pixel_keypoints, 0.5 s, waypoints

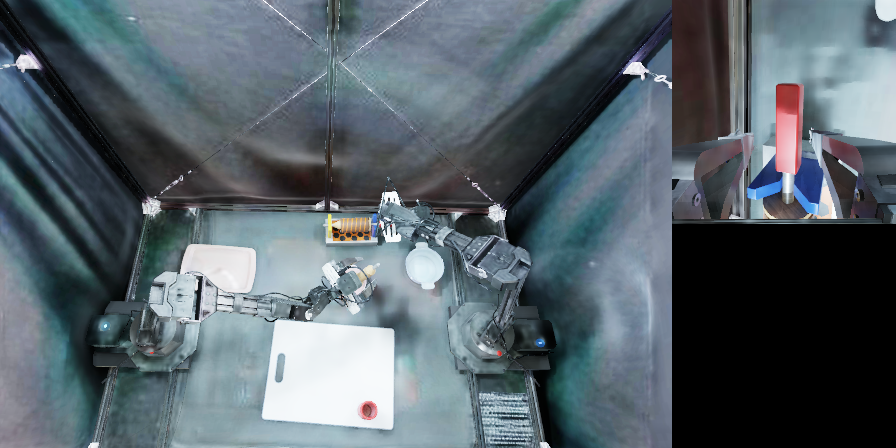R 164 -4 1309, 6 13 99, 4 99 -13, 41. L 85 130 1134, 77 -41 49, -55 -82 17, 61. Camera 1253, 4 -43 -90

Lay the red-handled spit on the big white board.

R554492502551489502552512502 L498600508522552508538588509
